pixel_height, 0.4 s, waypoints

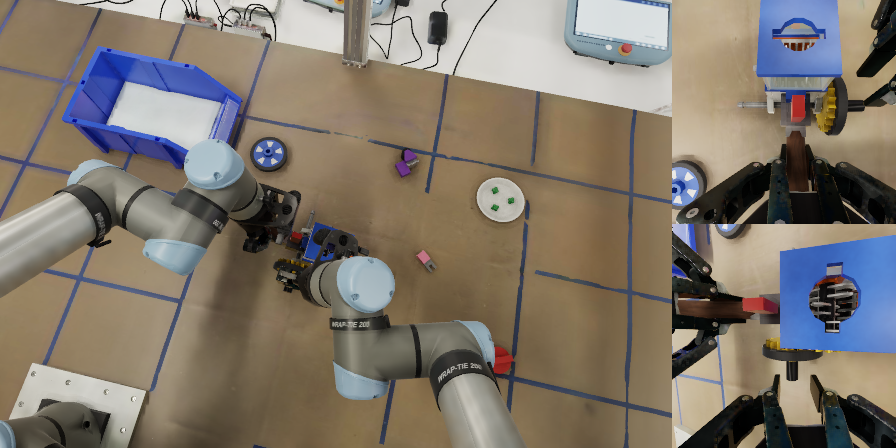R -75 871 154, -39 91 16, 87 42 -25, 39. L -131 867 260, 15 99 -4, -26 0 -97, 23. Camera 972, 0 95 31, 100 0 0

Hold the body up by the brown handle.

R344277174499500499501 L272233105500500500478
